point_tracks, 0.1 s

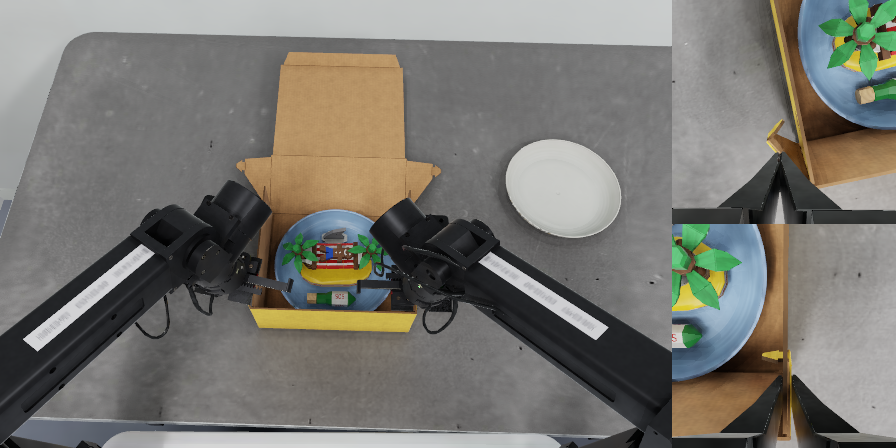R 113 105 789, -1 28 96, 100 3 0, 5. L -137 85 769, 5 27 96, 97 21 -11, 0. Camera 848, 0 -45 -89
0: (428.8, 281.8, 0.674)
1: (405.7, 296.6, 0.789)
2: (423.0, 297.1, 0.789)
10: (216.1, 268.4, 0.653)
11: (245.4, 286.2, 0.767)
12: (231.9, 283.1, 0.770)

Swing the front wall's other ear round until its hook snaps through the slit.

0: (428.8, 281.8, 0.674)
1: (407.4, 296.6, 0.789)
2: (421.2, 297.1, 0.789)
10: (218.4, 273.3, 0.650)
11: (242.6, 290.8, 0.765)
12: (228.3, 290.1, 0.765)
